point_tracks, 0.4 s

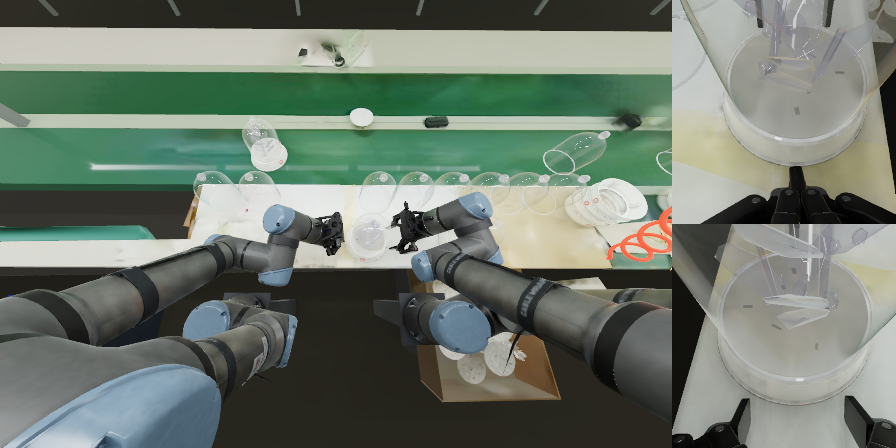R 199 53 759, -53 33 78, -9 -94 33, 76. L 18 61 746, 52 24 82, 8 94 -33, 0. Camera 755, 1 -33 -94
0: (416.6, 228.4, 0.666)
1: (391.7, 251.0, 0.743)
2: (387.2, 226.2, 0.775)
10: (321.7, 234.2, 0.648)
11: (341.1, 243.4, 0.742)
12: (340.6, 238.0, 0.749)

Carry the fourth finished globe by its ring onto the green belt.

0: (416.0, 228.7, 0.669)
1: (391.3, 251.1, 0.747)
2: (386.9, 226.6, 0.779)
10: (321.8, 234.5, 0.652)
11: (341.1, 243.6, 0.746)
12: (340.6, 238.4, 0.753)
